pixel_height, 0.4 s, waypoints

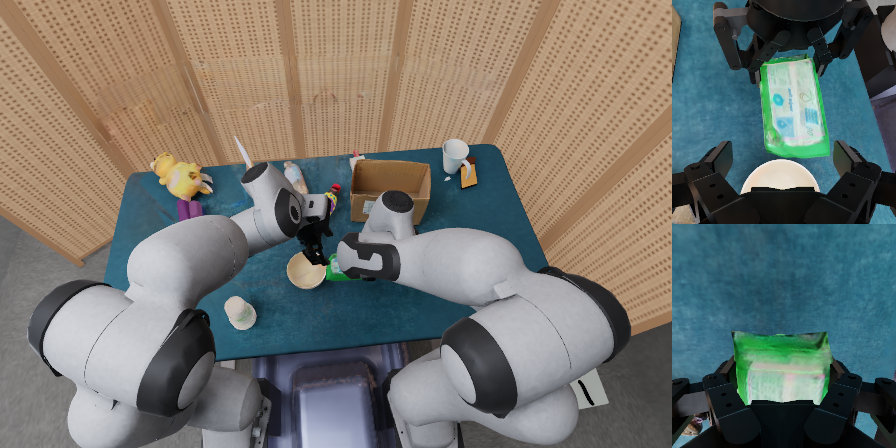R 64 990 439, -17 99 -1, 7 0 -100, 68. L -38 924 459, 45 89 -11, -8 -9 -99, 85. Camera 1120, -1 86 50, 100 2 0

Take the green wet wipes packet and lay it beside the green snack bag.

R364265130500499501460 L327260186510482486499
